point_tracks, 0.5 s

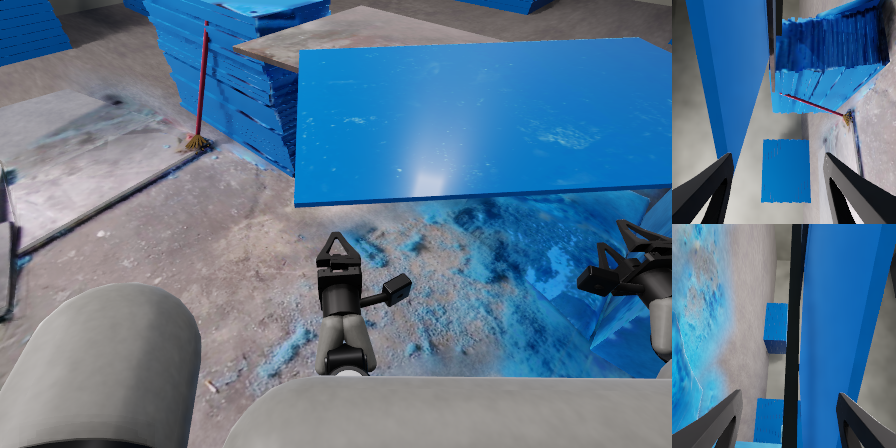R 497 23 594, -6 -72 69, -1 -70 -72, 58. L 1 43 575, -6 -73 68, 2 68 73, 58. Base. Camera 392, 0 -68 -73
0: (663.9, 294.6, 0.511)
1: (601.5, 250.5, 0.622)
2: (627.5, 221.3, 0.566)
10: (341.9, 311.7, 0.493)
11: (337.1, 262.4, 0.603)
12: (336.1, 234.0, 0.547)
base: (0.000, 0.000, 0.000)

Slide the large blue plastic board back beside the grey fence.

0: (681.5, 281.5, 0.485)
1: (613.0, 238.1, 0.596)
2: (641.5, 206.1, 0.540)
10: (342.2, 299.4, 0.467)
11: (337.1, 250.2, 0.578)
12: (336.1, 219.0, 0.521)
